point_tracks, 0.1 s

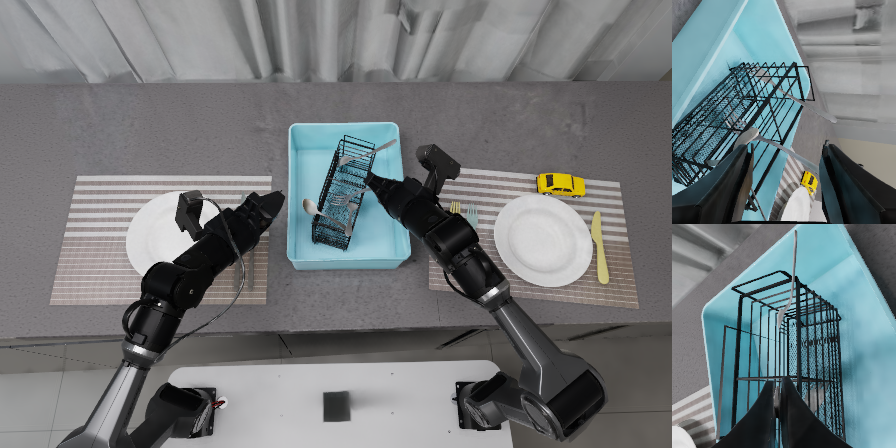R 85 -68 846, -33 -40 86, 75 44 49, 2. L -106 -31 794, 51 -51 70, 36 -61 -71, 37. Camera 958, 2 -37 -93
0: (412.7, 211.4, 0.743)
1: (378.0, 184.0, 0.841)
2: (386.3, 189.6, 0.851)
10: (228.2, 243.8, 0.711)
11: (279.1, 195.5, 0.774)
12: (270.2, 216.5, 0.815)

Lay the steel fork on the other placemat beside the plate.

0: (431.8, 206.2, 0.679)
1: (390.8, 174.7, 0.773)
2: (398.7, 180.2, 0.784)
10: (224.8, 250.5, 0.706)
11: (274.4, 196.7, 0.762)
12: (273.6, 220.3, 0.802)
